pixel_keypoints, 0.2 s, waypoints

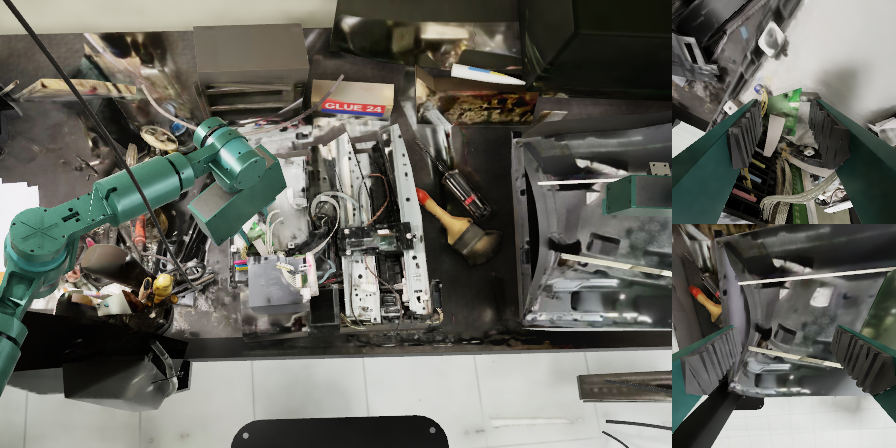R 454 -25 1153, -2 9 100, 100 3 2, 80. L -141 8 1308, 10 44 89, 72 -65 24, 40. Camera 1331, 0 -34 -94

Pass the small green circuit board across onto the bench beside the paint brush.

R832463501 L406460500433494499408525500
